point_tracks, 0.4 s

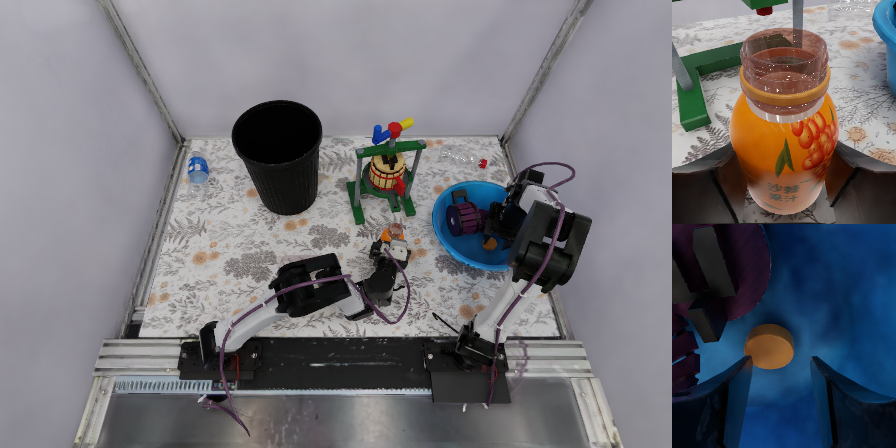R 463 51 1050, 7 35 93, 93 32 -19, 50. L 158 46 1027, 25 -86 44, 97 22 -11, 53. Camera 961, -1 -51 -86
0: (510.8, 227.5, 0.938)
1: (483.0, 237.8, 1.057)
2: (507.3, 245.5, 1.043)
10: (383.4, 279.6, 0.974)
11: (404.1, 243.2, 1.023)
12: (378.8, 237.4, 1.031)

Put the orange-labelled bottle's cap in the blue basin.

0: (511.2, 226.8, 0.934)
1: (483.1, 237.1, 1.053)
2: (507.6, 244.9, 1.040)
10: (383.1, 279.7, 0.979)
11: (396.3, 241.8, 1.030)
12: (385.3, 239.4, 1.033)
